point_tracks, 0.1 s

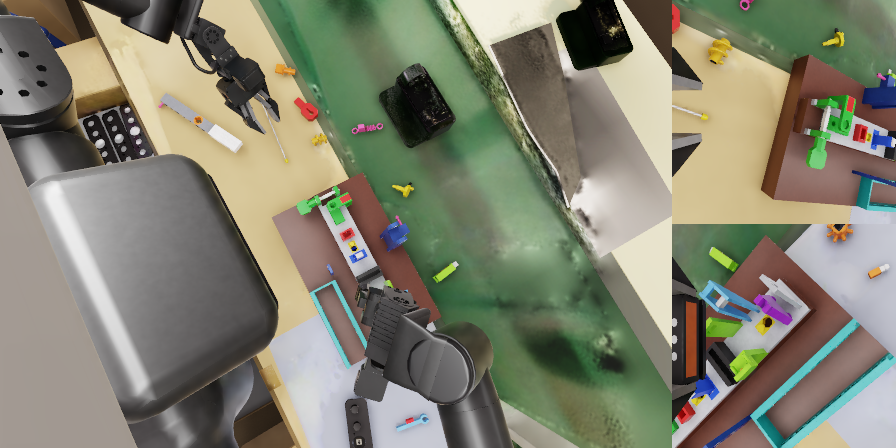R 92 137 762, 7 -6 100, -96 -27 5, 64. L -151 -223 875, 42 58 70, -72 68 -12, 33. Camera 973, 0 -18 -98
0: (388.5, 314.8, 0.642)
1: (406.2, 302.6, 0.760)
2: (363.3, 290.3, 0.764)
10: (233.6, 75.5, 0.791)
11: (257.5, 129.5, 0.872)
12: (275.7, 113.6, 0.878)

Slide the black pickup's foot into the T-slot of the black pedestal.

0: (374.3, 312.1, 0.641)
1: (386.8, 292.3, 0.760)
2: (349.2, 293.3, 0.760)
10: (233.6, 75.4, 0.791)
11: (257.6, 129.3, 0.872)
12: (275.5, 113.7, 0.878)
